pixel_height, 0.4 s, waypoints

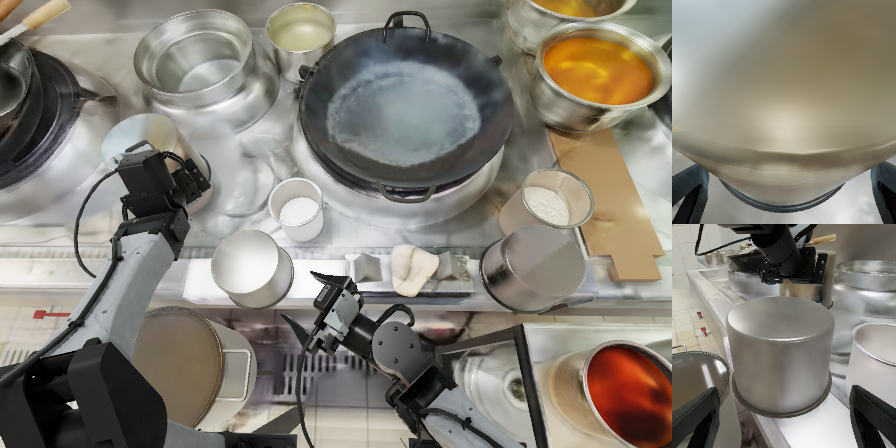R -82 532 112, -83 10 54, 54 0 84, 81. L -377 546 356, -46 54 70, 82 -4 57, 98. Camera 709, -4 91 42, 100 5 0

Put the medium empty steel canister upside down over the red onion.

R303298176500499500499 L165188143494497501500
